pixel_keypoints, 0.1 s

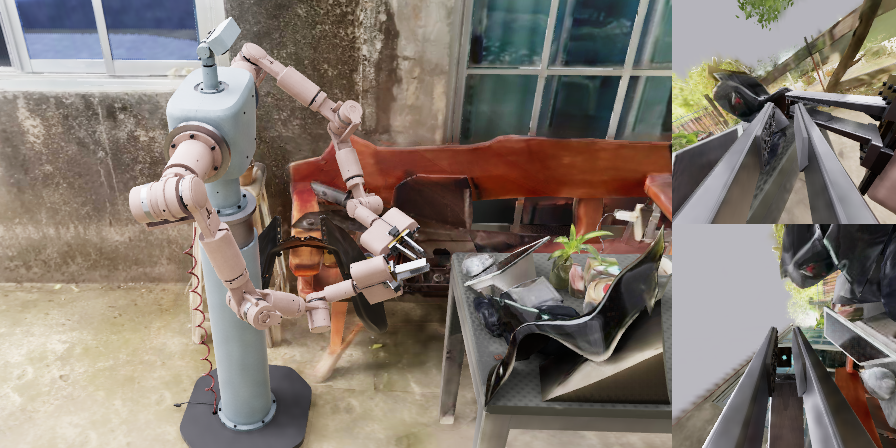R 235 112 1835, 90 -31 -30, 43 64 64, 13. L 227 85 1871, 53 41 -74, -74 66 -16, 18. Camera 1283, 0 -83 -56

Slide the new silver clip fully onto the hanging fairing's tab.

R546581500585557501588566499 L557519499578552499586541498
